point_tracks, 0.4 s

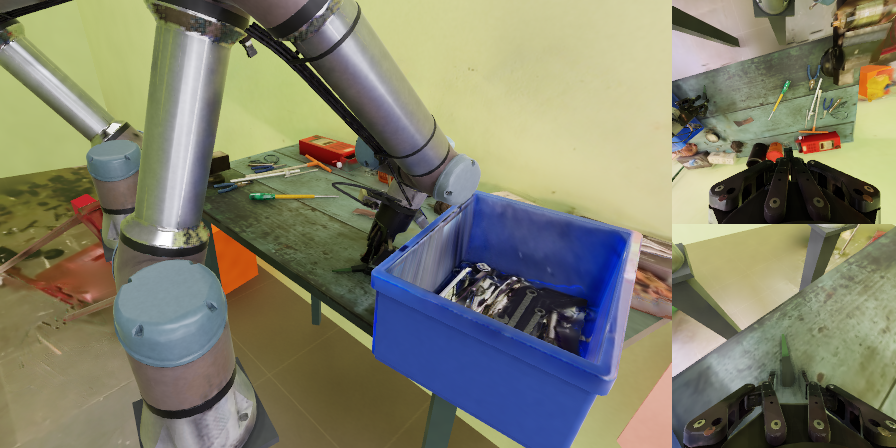R 73 92 852, -38 82 44, -4 -49 87, 42. L -222 -454 989, 41 66 63, -51 -40 76, 0. Camera 503, 1 -88 -48
0: (391.7, 221.2, 0.800)
1: (370.0, 272.8, 0.825)
2: (366.7, 256.9, 0.879)
10: (224.2, 4.5, 0.914)
11: (250.1, 51.2, 0.997)
12: (252.7, 51.6, 0.982)

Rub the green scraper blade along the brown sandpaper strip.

0: (391.4, 220.1, 0.799)
1: (369.7, 271.9, 0.824)
2: (366.3, 256.2, 0.878)
